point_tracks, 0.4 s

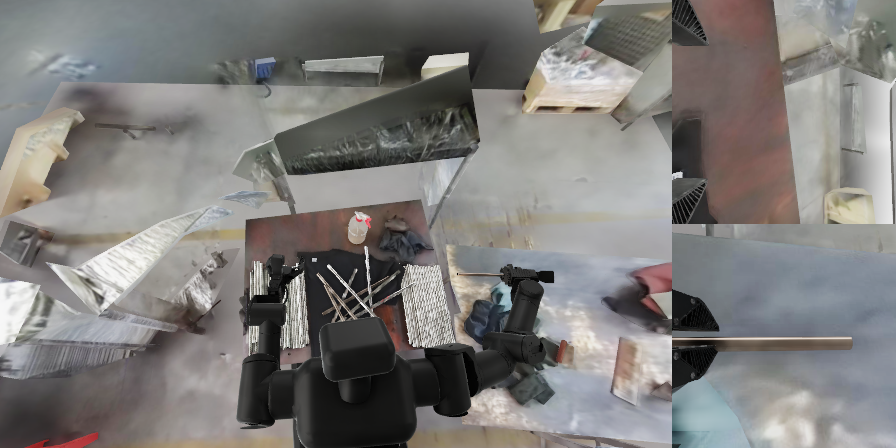R 761 234 1336, 25 12 96, -2 99 -12, 14. L -202 133 1283, 9 -52 85, 100 7 -6, 108. Camera 1336, 0 -42 -91
0: (512.3, 277.1, 1.221)
1: (503.6, 271.8, 1.338)
2: (503.9, 279.4, 1.334)
10: (282.8, 272.8, 1.181)
11: (304.0, 255.8, 1.279)
12: (275.1, 253.5, 1.287)

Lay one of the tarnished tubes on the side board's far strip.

0: (512.2, 277.3, 1.222)
1: (503.5, 270.3, 1.340)
2: (504.0, 281.4, 1.334)
10: (287.7, 273.8, 1.173)
11: (303.7, 257.2, 1.276)
12: (283.7, 257.1, 1.284)
